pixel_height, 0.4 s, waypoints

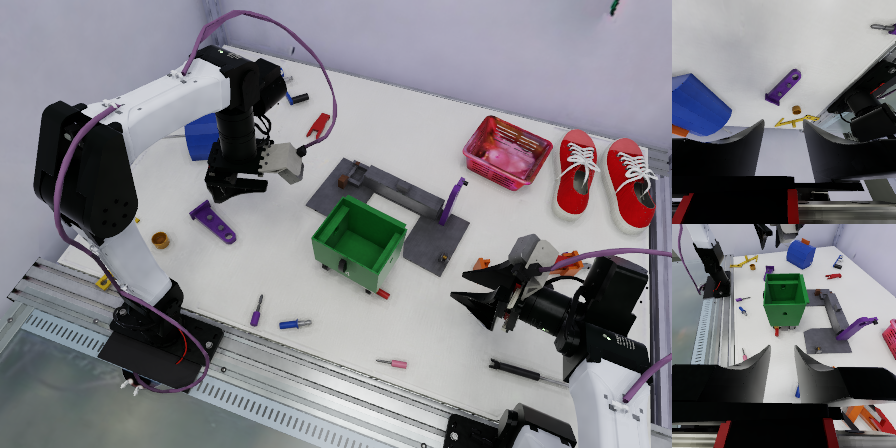R 202 636 287, -81 19 56, 57 -1 82, 38. L -199 667 498, -7 100 -7, -5 -8 -100, 61. Camera 800, 1 85 53, 100 -1 0

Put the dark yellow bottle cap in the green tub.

R465285163500500500499 L198189120500486485501
